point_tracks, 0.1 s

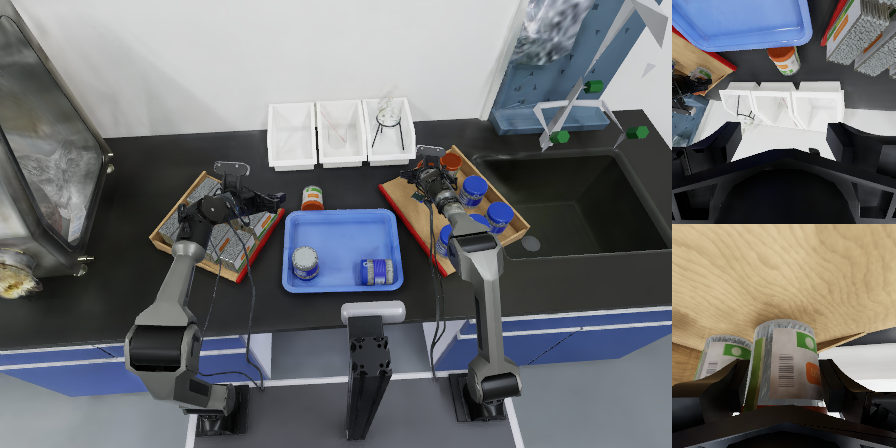R 281 -151 1259, 13 -20 97, -99 -13 11, 60. L -175 -67 969, 37 -24 90, -93 -11 36, 83. Camera 1032, -1 -55 -83
0: (430.0, 179.2, 1.143)
1: (439.3, 177.1, 1.255)
2: (413.4, 174.1, 1.263)
10: (232.5, 205.8, 0.861)
11: (244.5, 194.0, 0.987)
12: (281.8, 197.9, 0.950)

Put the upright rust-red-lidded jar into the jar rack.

0: (431.3, 180.5, 1.150)
1: (439.2, 178.8, 1.263)
2: (416.6, 175.9, 1.271)
10: (245.0, 201.6, 0.890)
11: (252.7, 195.3, 1.018)
12: (290.2, 197.3, 0.985)
